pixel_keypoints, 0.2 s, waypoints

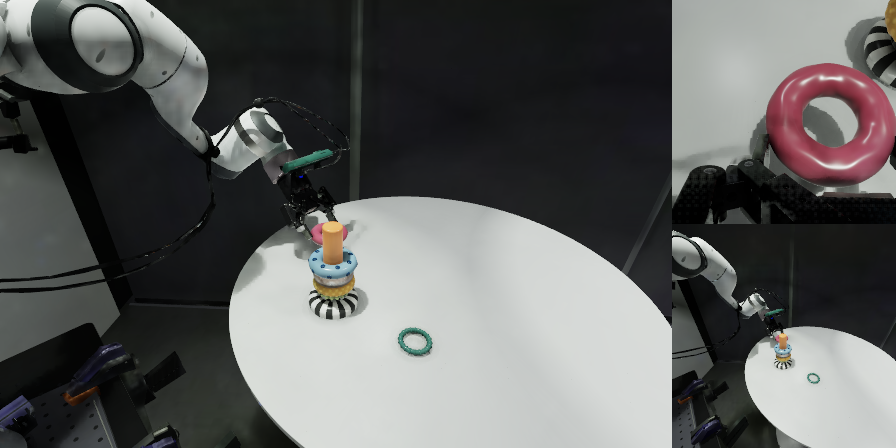R -32 20 865, 52 86 -4, -67 38 -64, 86. Camera 512, -2 -87 -49

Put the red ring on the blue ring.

R461428452499481451471503454
